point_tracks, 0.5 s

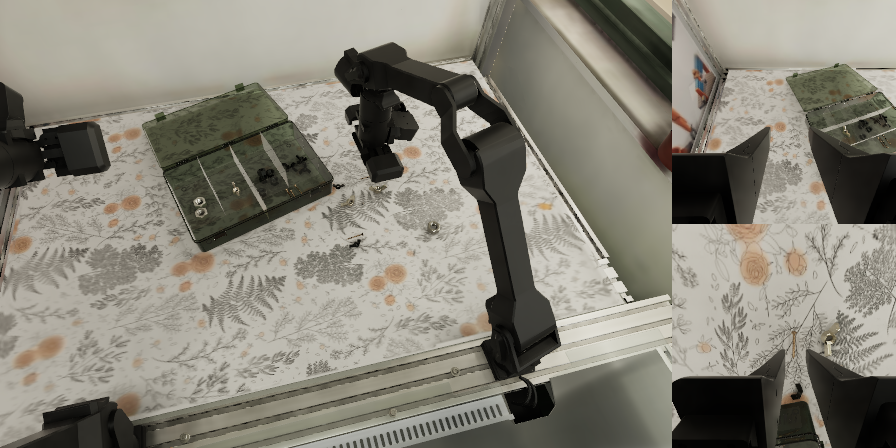R 71 -122 877, 1 54 84, 27 81 -52, 19. L -390 -97 578, -16 -25 95, 98 -17 12, 35. Camera 716, 0 -54 -84
0: (373.8, 122.1, 0.776)
1: (367.1, 158.2, 0.887)
2: (372.9, 172.0, 0.867)
10: (-2.2, 163.4, 0.463)
11: (72.2, 150.0, 0.581)
12: (29.5, 156.1, 0.575)

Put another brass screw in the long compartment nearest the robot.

0: (373.2, 127.2, 0.784)
1: (366.2, 162.1, 0.895)
2: (371.9, 176.0, 0.875)
10: (-2.2, 163.2, 0.463)
11: (72.1, 150.0, 0.581)
12: (29.6, 156.1, 0.575)
